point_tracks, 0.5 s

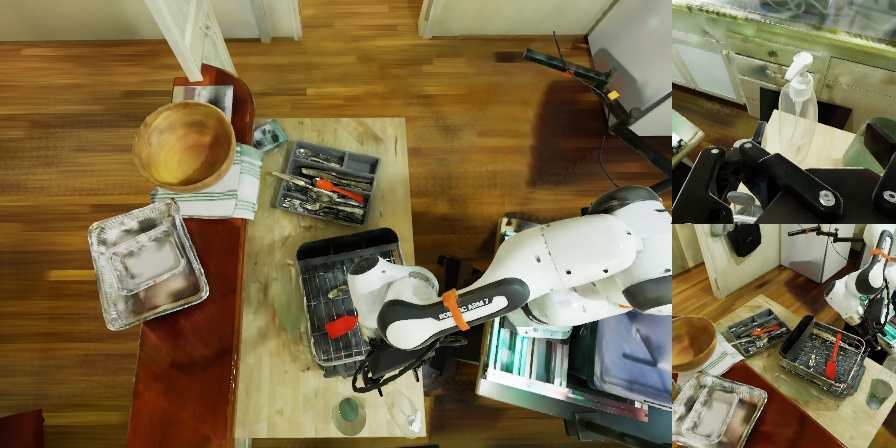R 149 387 902, 28 89 37, -94 33 -9, 84. Camera 1239, 0 -29 -96
0: (387.5, 348.4, 0.858)
1: (419.3, 379.2, 0.907)
2: (378.5, 395.5, 0.898)

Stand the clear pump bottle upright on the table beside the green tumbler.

0: (388.5, 348.8, 0.855)
1: (420.5, 379.7, 0.904)
2: (379.6, 396.0, 0.895)
